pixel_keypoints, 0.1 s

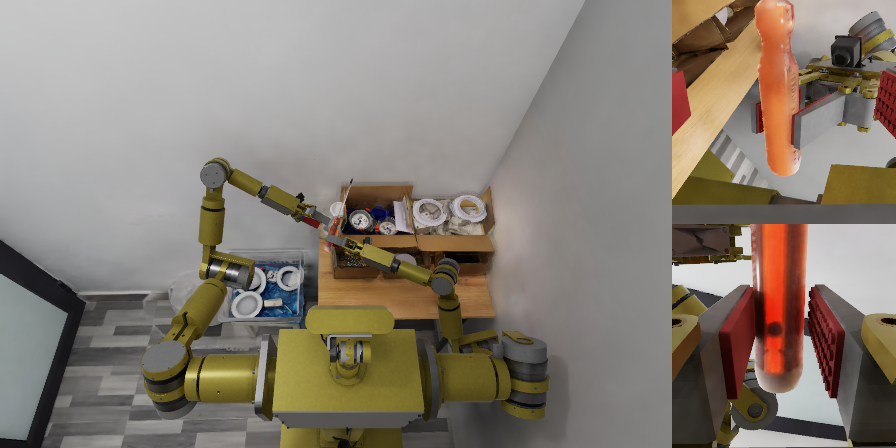R -10 52 1132, -89 -34 31, 19 36 91, 25. L -37 0 1131, 85 45 28, 37 -11 -92, 83. Camera 1258, 0 -56 -83

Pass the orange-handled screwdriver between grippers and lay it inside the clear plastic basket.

R532546500495522505498527496 L462480510502504510490509510
